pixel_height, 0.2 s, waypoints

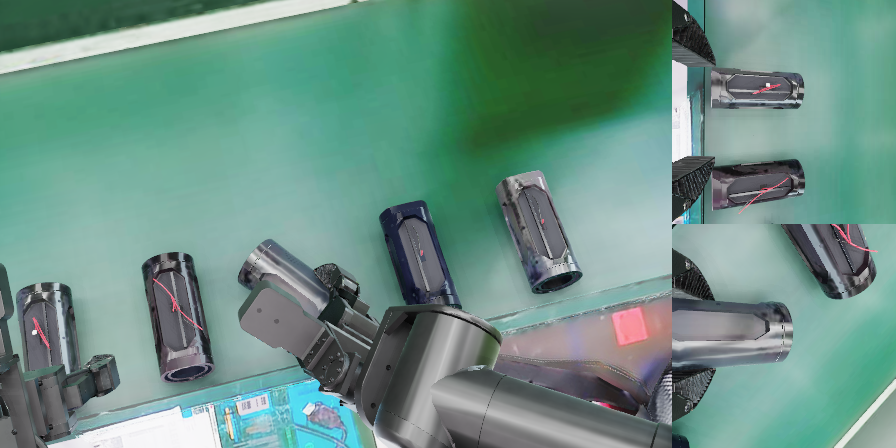R -32 943 337, -27 73 63, 57 -41 71, 55. L -278 814 207, -11 90 43, 97 0 24, 80. Camera 976, 0 91 42, 100 0 0

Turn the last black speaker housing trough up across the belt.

R309297047494500504487 L055379162500500500501
